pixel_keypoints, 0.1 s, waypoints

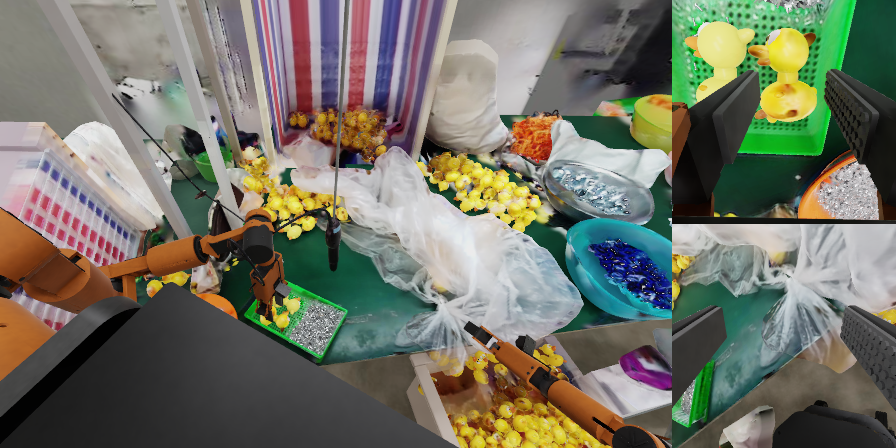R 319 248 709, -15 -8 99, 77 61 17, 72. L -164 228 853, -4 72 69, -38 63 -68, 43. Base. Head 29 48. Camera 865, 1 -67 -75

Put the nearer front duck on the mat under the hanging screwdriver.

R681708500629649501657683500 L434576493434633492444600500 B500500501 E499500
